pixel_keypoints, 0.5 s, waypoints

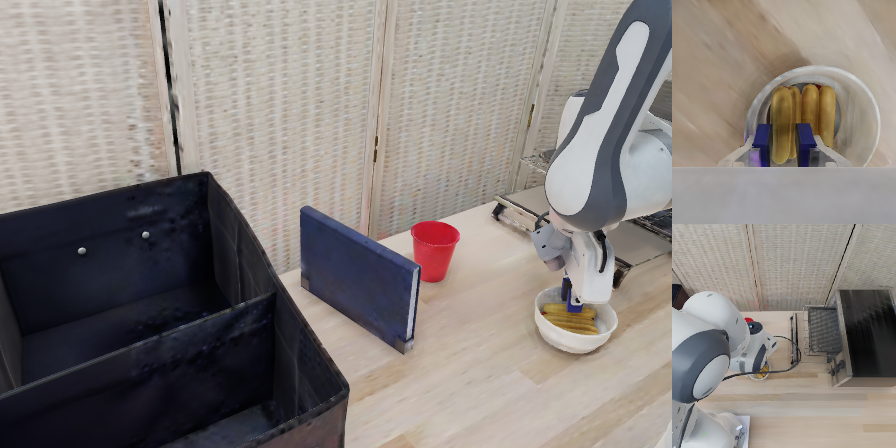R 341 107 845, 5 90 42, -13 43 -89, 19. Camera 560, 3 -86 -50

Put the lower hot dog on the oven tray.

R741510508728610505733629511
